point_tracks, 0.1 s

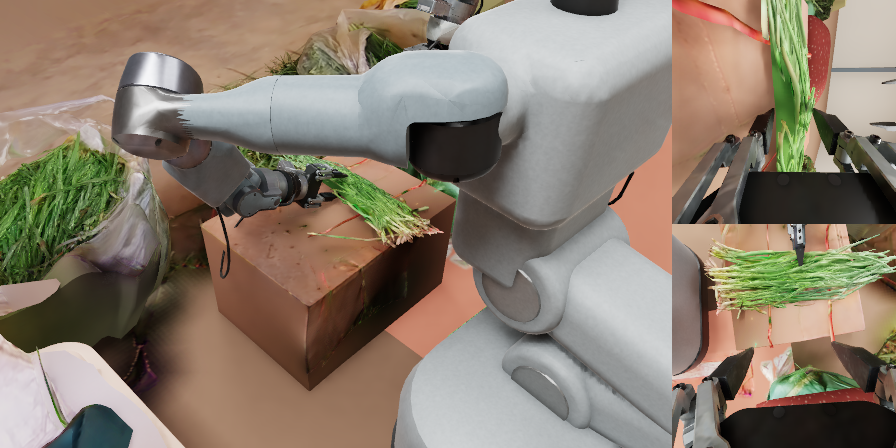R 171 -237 1241, -28 86 42, -64 -49 59, 91. L 11 -86 1248, 67 -7 74, 33 -86 -38, 45. Camera 1048, 0 -76 -65
0: (433.9, 60.8, 1.190)
1: (433.5, 125.0, 1.208)
2: (396.6, 105.7, 1.273)
10: (301.8, 186.2, 1.159)
11: (345.9, 171.5, 1.236)
12: (335.9, 198.0, 1.261)

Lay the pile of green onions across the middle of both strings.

0: (434.0, 60.9, 1.190)
1: (433.4, 124.9, 1.208)
2: (396.8, 105.7, 1.273)
10: (291.1, 191.4, 1.149)
11: (336.1, 176.4, 1.225)
12: (325.9, 203.3, 1.251)
